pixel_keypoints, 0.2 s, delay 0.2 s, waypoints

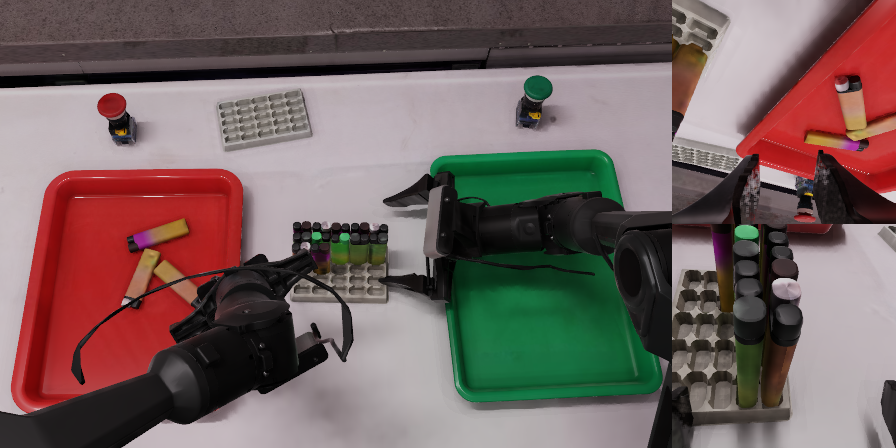R 69 21 925, -84 10 53, 9 -94 32, 100. L -107 63 810, -21 -16 96, -87 48 -11, 30. Camera 871, 0 -43 -90

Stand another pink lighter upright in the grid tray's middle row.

R645513503553599503559460506 L391625529360620522391581526
